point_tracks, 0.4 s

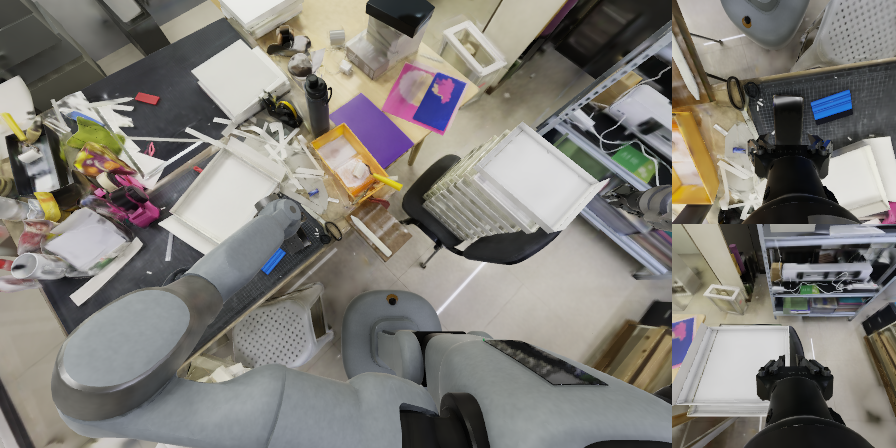R 788 -73 690, 40 -13 91, 67 72 -19, 24. L -168 10 844, -11 7 99, -85 51 -13, 92. Camera 872, 0 -25 -97
0: (639.1, 200.8, 0.581)
1: (601.2, 193.7, 0.694)
2: (614.8, 204.3, 0.686)
10: (285.0, 224.7, 0.725)
11: (274.6, 235.0, 0.837)
12: (302.3, 218.9, 0.852)

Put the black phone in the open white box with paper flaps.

0: (639.1, 200.7, 0.581)
1: (601.0, 193.5, 0.695)
2: (615.0, 204.5, 0.686)
10: (287.6, 227.8, 0.762)
11: (277.1, 237.7, 0.874)
12: (303.8, 221.8, 0.889)
